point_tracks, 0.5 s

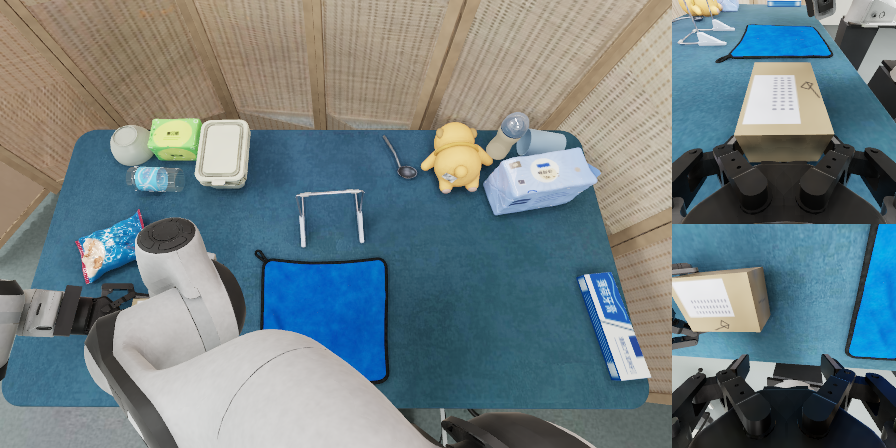R -270 225 700, -17 65 74, 99 12 12, 85. L -420 213 802, 82 22 53, 0 93 -37, 85. Camera 849, 0 -36 -93
0: (188.0, 311.3, 0.611)
1: (167.9, 338.2, 0.694)
2: (223.9, 342.7, 0.707)
10: (81.4, 315.6, 0.739)
11: (141.3, 345.0, 0.783)
12: (150.7, 296.3, 0.822)

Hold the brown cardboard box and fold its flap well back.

0: (188.8, 311.0, 0.612)
1: (168.6, 337.7, 0.695)
2: (224.6, 342.3, 0.708)
10: (81.6, 314.5, 0.738)
11: (143.7, 333.3, 0.790)
12: (149.1, 304.1, 0.813)
